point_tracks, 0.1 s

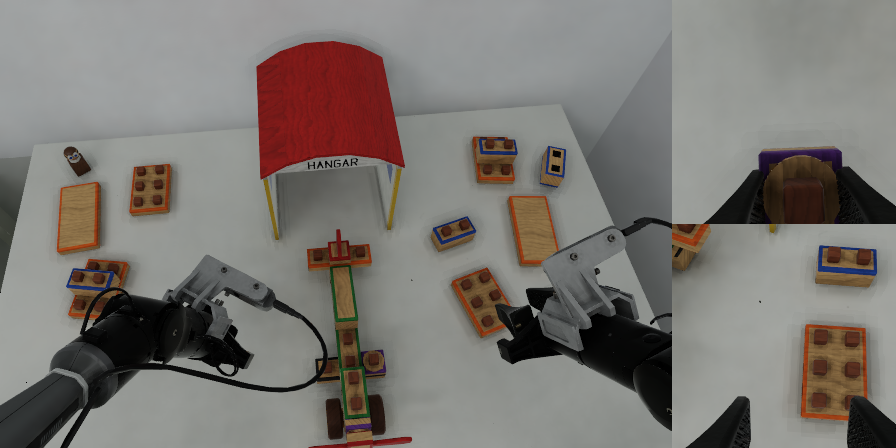R 218 98 620, -28 -11 95, 90 -38 22, 42. L -164 156 722, 10 25 96, 89 42 -20, 30. Camera 772, 0 -51 -86
0: (598.9, 340.2, 0.506)
1: (499.8, 318.6, 0.614)
2: (543.0, 296.9, 0.627)
10: (183.0, 333.2, 0.606)
11: (231.8, 346.4, 0.717)
12: (200.9, 329.4, 0.727)

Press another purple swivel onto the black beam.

0: (598.8, 340.1, 0.506)
1: (499.3, 318.7, 0.613)
2: (543.3, 296.6, 0.627)
10: (203.1, 325.8, 0.603)
11: (242.7, 341.6, 0.713)
12: (232.1, 332.4, 0.719)
